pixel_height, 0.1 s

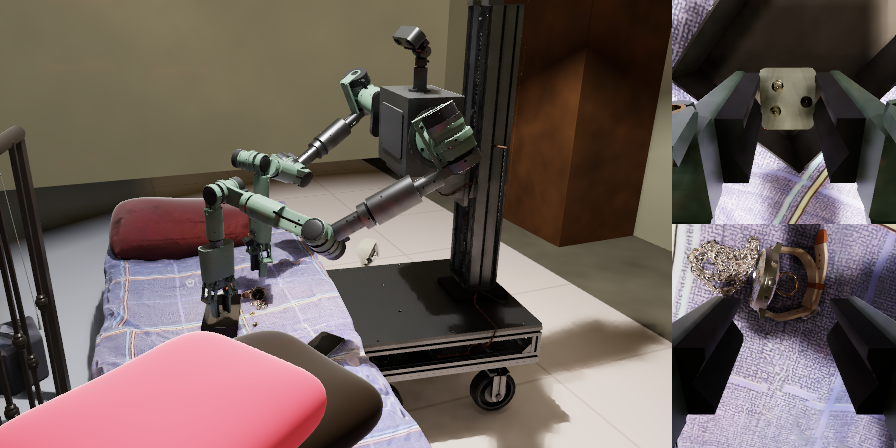R -237 751 1650, -7 100 -5, -56 0 83, 40. L -318 782 1453, 0 100 0, 69 0 72, 24. Base. Camera 858, 0 34 94, 100 0 0

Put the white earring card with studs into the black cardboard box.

R257278083489517488502 L221310076500500500498
